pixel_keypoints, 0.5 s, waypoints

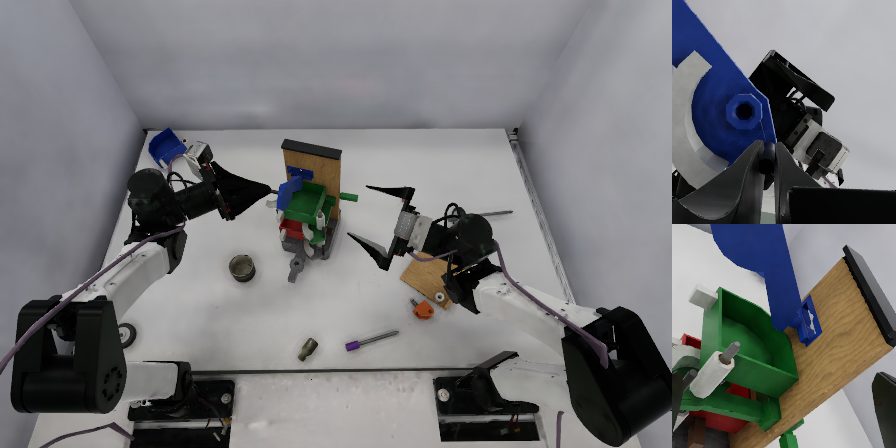R 50 -22 717, -94 -34 4, 34 -93 -12, 92. L -137 -65 716, 87 -42 26, -1 -54 -84, 7. Camera 852, 1 -53 -85

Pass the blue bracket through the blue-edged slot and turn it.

R586515500515526500537438499 L360480480420433480423442474
